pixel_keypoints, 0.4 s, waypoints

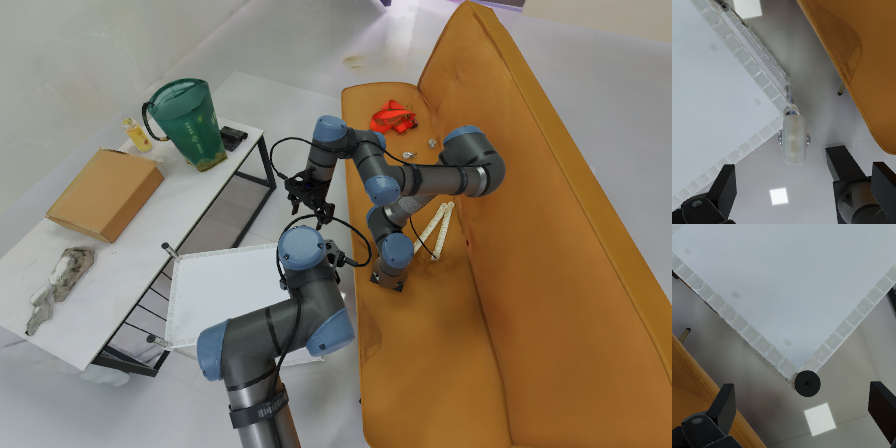R -91 -5 944, -26 75 60, -79 -52 32, 88. L -57 197 761, 0 52 85, 88 41 -24, 88. Camera 1231, 0 -52 -85

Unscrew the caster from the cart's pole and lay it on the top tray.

R476454510479513512457490506 L472598521491634522461610514
